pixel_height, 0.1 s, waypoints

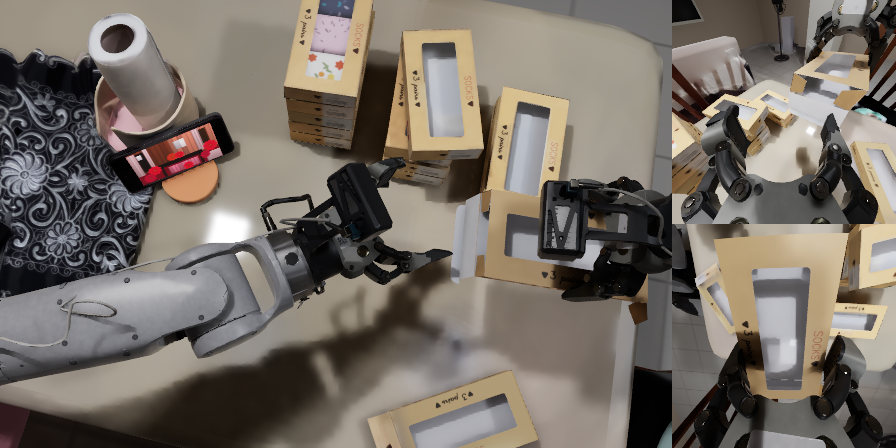R 252 640 138, -43 90 5, 14 2 99, 108. L 97 638 181, 90 12 43, 43 5 -90, 98. Camera 884, 0 97 25, 100 0 0

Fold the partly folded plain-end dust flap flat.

R568246244500500500495 L417228230500500499522
